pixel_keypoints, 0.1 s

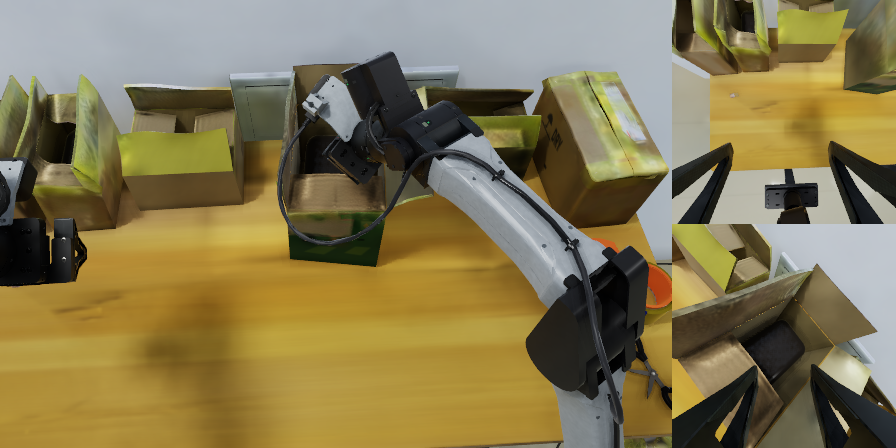R 19 -123 832, -31 -14 94, 61 -79 8, 57. L -345 36 650, 0 8 100, 100 -6 0, 98. Camera 880, 0 -52 -85

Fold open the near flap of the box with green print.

R548399456502463457522368465 L139541500
